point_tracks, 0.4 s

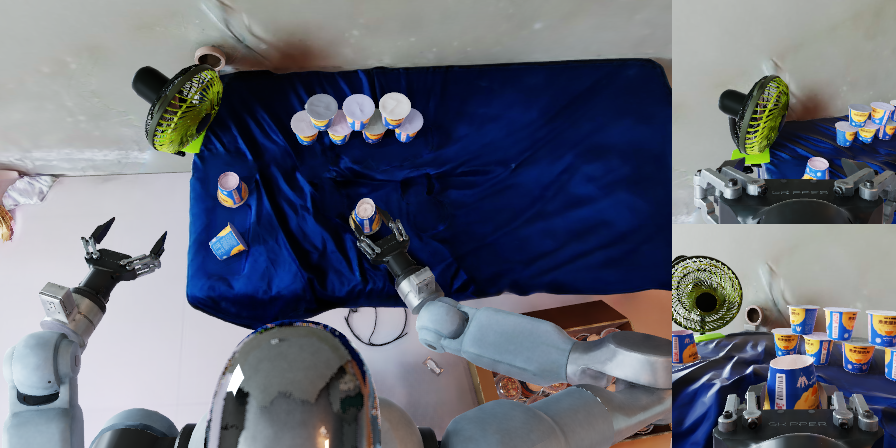R 63 -22 1220, -48 -73 48, 87 -46 16, 56. L -360 0 1037, 27 -71 65, 96 25 -13, 103. Camera 1159, 0 -41 -91
0: (394.2, 255.7, 1.162)
1: (349.8, 221.7, 1.214)
2: (380.1, 205.6, 1.226)
10: (105.9, 273.7, 0.959)
11: (171.8, 232.2, 1.029)
12: (110.5, 215.6, 1.045)

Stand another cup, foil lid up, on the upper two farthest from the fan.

0: (396.1, 240.2, 1.113)
1: (356.3, 206.3, 1.179)
2: (374.4, 192.9, 1.176)
10: (105.9, 273.7, 0.959)
11: (171.8, 232.2, 1.029)
12: (110.4, 215.6, 1.045)
